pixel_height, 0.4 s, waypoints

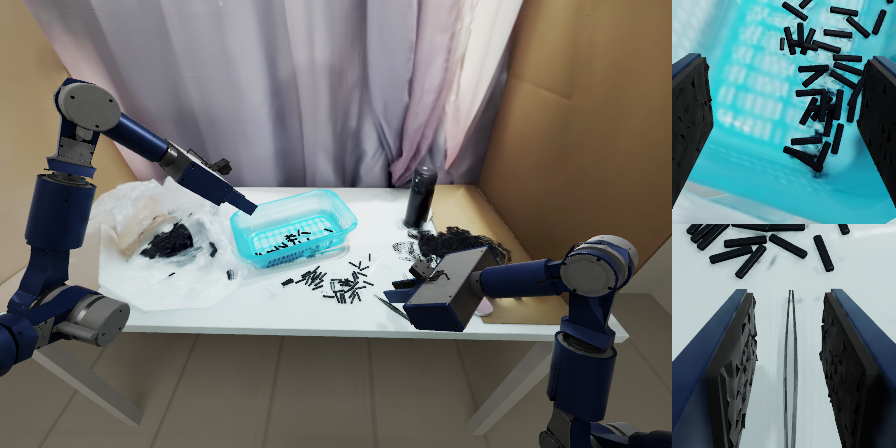R 114 463 349, -53 71 46, 66 1 75, 21. L -204 372 518, 49 80 35, 66 -8 -75, 49. Base. Head 0 40. Camera 522, 0 64 77, 100 0 0

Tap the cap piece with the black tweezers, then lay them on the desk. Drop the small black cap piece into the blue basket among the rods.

R397281092501499500501 L244203150500500500501 B499500500 E500499
